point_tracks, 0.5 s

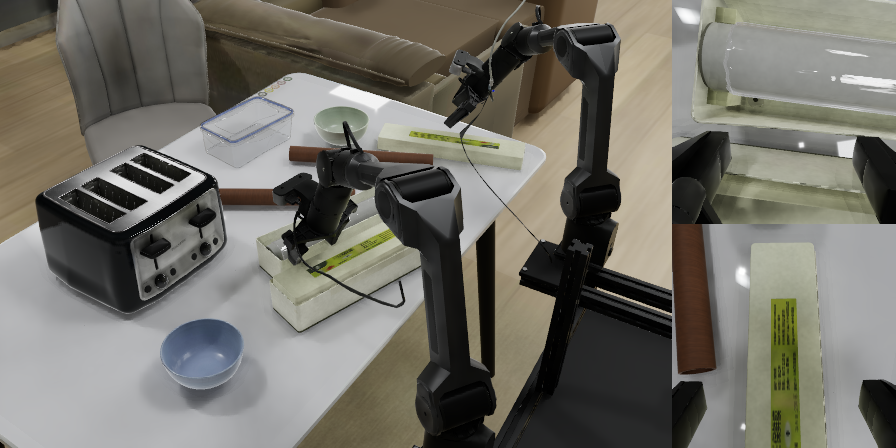R 269 -256 1726, -54 57 62, 28 -57 77, 87. L -41 42 1380, -22 60 76, 72 -42 55, 71. Camera 939, 0 -80 -60
0: (490.4, 74.3, 1.652)
1: (451.0, 121.9, 1.685)
2: (458.7, 100.1, 1.767)
10: (327.8, 206.1, 1.289)
11: (331.7, 236.5, 1.405)
12: (294.7, 258.6, 1.356)

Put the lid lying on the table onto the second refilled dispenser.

0: (489.7, 76.1, 1.656)
1: (450.9, 124.0, 1.689)
2: (458.8, 102.3, 1.772)
10: (327.2, 199.6, 1.281)
11: (330.9, 229.7, 1.398)
12: (293.7, 251.7, 1.350)
